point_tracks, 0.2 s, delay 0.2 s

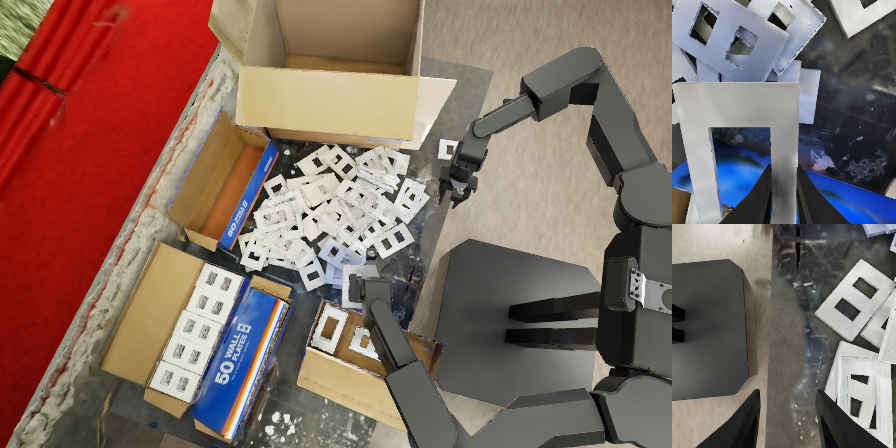R 317 -61 1181, -18 73 66, -94 -32 10, 36. L 77 175 1135, -8 9 99, 100 6 8, 15. Camera 1263, -1 -26 -97
0: (463.6, 168.0, 1.103)
1: (457.1, 205.8, 1.178)
2: (437.9, 199.5, 1.184)
10: (371.8, 290.8, 1.016)
11: (370.7, 288.2, 1.137)
12: (357.9, 287.6, 1.134)

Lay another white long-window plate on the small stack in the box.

0: (463.5, 168.1, 1.103)
1: (456.9, 205.8, 1.179)
2: (438.0, 199.6, 1.184)
10: (356.0, 308.9, 1.000)
11: (357.0, 305.5, 1.120)
12: (349.7, 303.8, 1.120)
